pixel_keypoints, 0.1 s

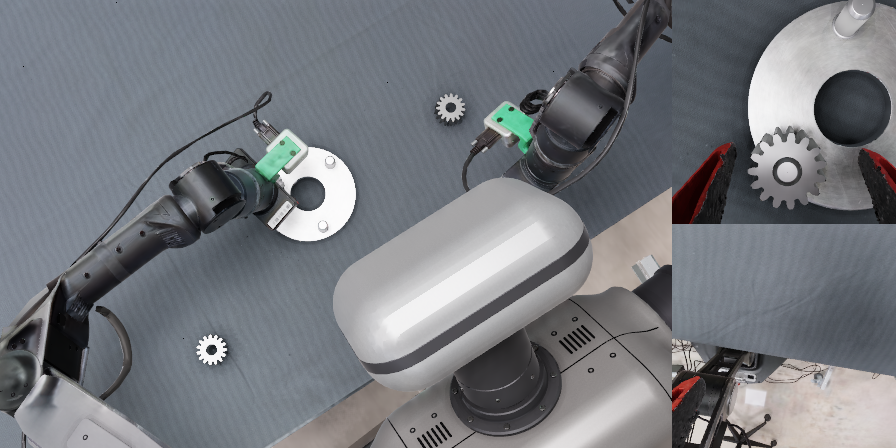R 251 -49 1064, 2 26 97, 74 -66 16, 98. L -88 -51 1190, 25 -10 96, 72 68 -12, 65. Camera 1208, 0 -15 -99

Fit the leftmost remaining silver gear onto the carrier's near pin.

L395469466453495469401421470
